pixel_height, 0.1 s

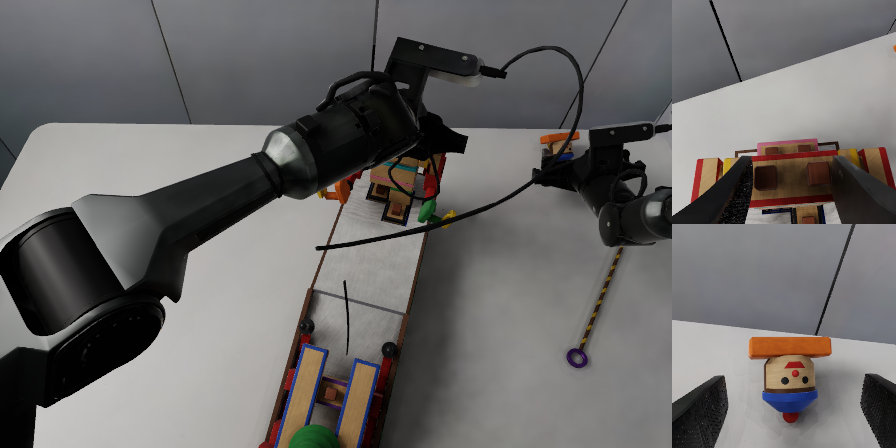R 403 610 587, 6 37 93, 99 -13 -1, 77. L 82 441 466, 22 69 69, 95 0 -30, 44. Camera 665, 0 81 58, 100 0 0

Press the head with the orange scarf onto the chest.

R572153055500500500501 L394150190493498505486
